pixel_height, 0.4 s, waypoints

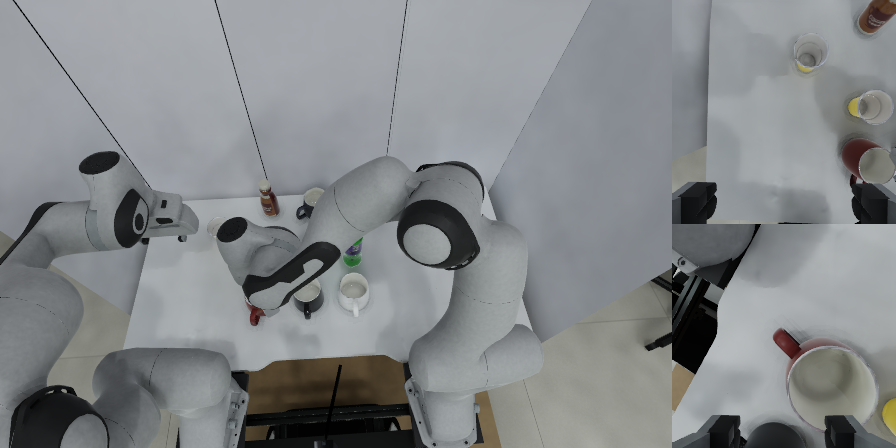R -224 955 374, 4 99 -12, -54 12 83, 47. L -440 788 452, -1 100 0, 100 1 8, 78. Camera 1105, -2 85 53, 100 2 0

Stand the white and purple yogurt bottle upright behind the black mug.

R261295146502498497501 L164240314500500499499
